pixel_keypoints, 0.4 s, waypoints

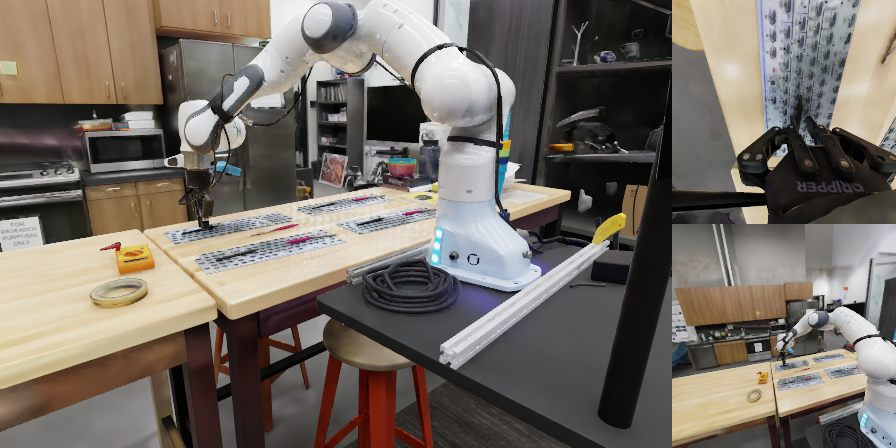R -385 1 1160, -1 96 28, 59 23 -77, 26. Camera 358, -1 -96 -29

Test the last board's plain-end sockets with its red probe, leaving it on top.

R373420493374479496381484490
